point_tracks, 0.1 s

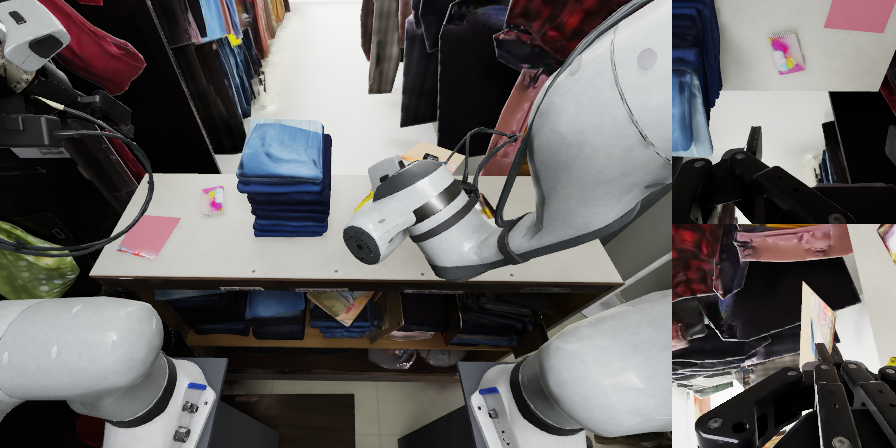R 220 -118 688, 54 -44 72, -15 79 59, 2. L -404 -161 534, 0 18 98, -100 -1 0, 88. Camera 705, -1 -63 -78
0: (414.1, 190.9, 0.601)
1: (434.6, 167.4, 0.681)
2: (431.3, 176.3, 0.694)
10: (41.4, 91.0, 0.416)
11: (75.7, 132.4, 0.534)
12: (136.9, 133.0, 0.534)

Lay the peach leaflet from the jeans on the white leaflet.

0: (427.6, 204.9, 0.637)
1: (450.1, 184.1, 0.713)
2: (446.7, 191.3, 0.725)
